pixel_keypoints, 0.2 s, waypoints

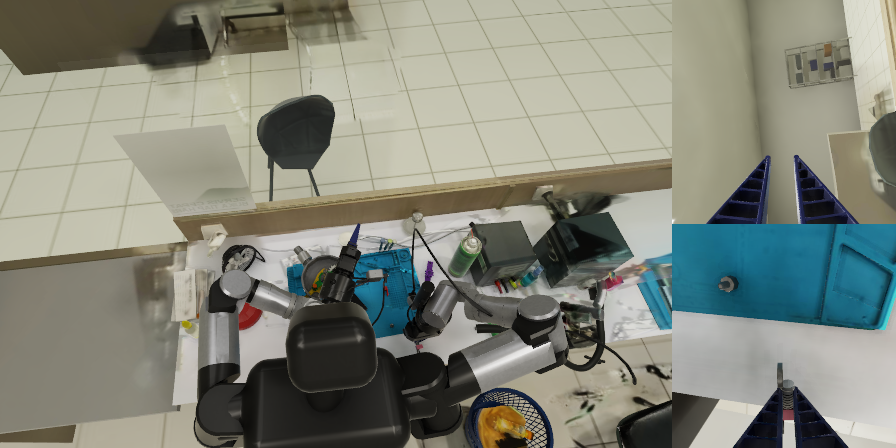R 265 381 1238, -10 55 83, 96 -15 22, 10. L 65 12 1108, 37 -86 34, -8 34 94, 21. Camera 1323, -2 -51 -86

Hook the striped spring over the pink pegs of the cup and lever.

R589631516578648520584647516 L507561500521509496523504504
